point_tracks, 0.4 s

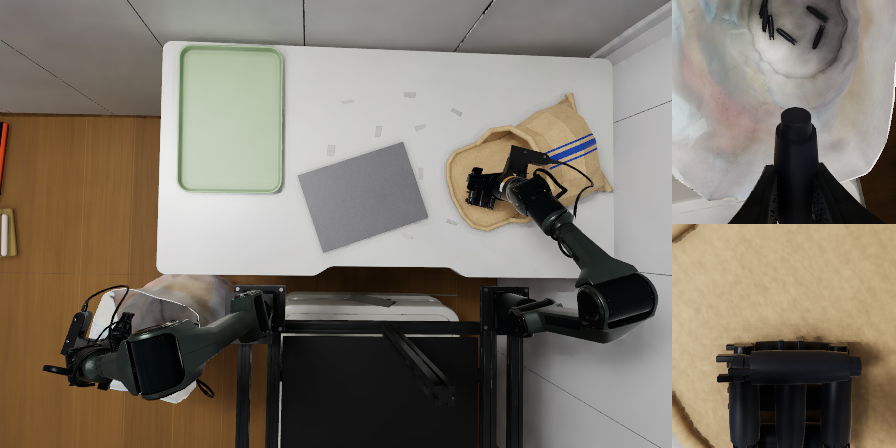R 386 -103 1069, 0 -21 98, 97 23 5, 99. L -486 282 1002, -14 13 98, 26 -95 16, 13. Camera 1116, 6 -4 -100
0: (511.1, 188.3, 0.951)
1: (468.9, 176.6, 1.066)
2: (514.9, 188.0, 1.072)
10: (107.2, 353.9, 0.885)
11: (129.1, 338.3, 1.005)
12: (124.3, 352.6, 1.000)

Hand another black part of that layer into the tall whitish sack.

0: (511.1, 189.0, 0.956)
1: (469.0, 177.2, 1.070)
2: (515.3, 187.7, 1.075)
10: (105.0, 356.2, 0.881)
11: (125.3, 343.6, 1.000)
12: (122.5, 352.3, 0.996)
